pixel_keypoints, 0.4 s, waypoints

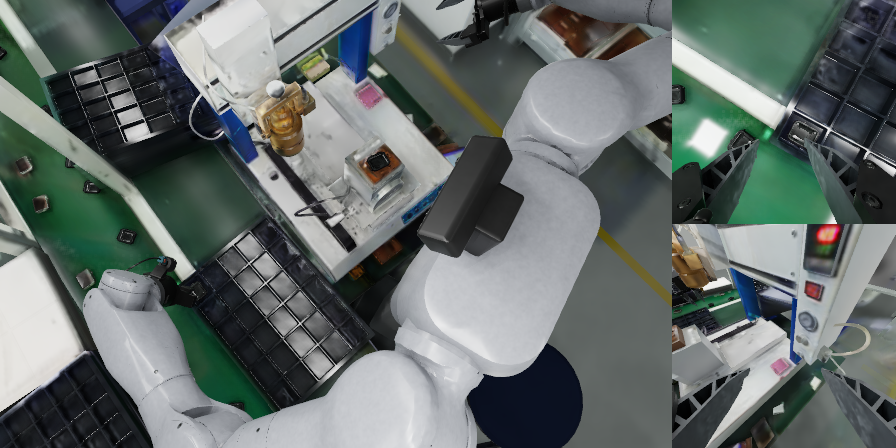R 222 -422 922, -81 11 58, 6 -96 26, 82. L -355 145 987, 3 3 100, 95 32 -3, 52. Camera 1010, 0 -27 -96

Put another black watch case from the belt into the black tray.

L310612510344587513309599503
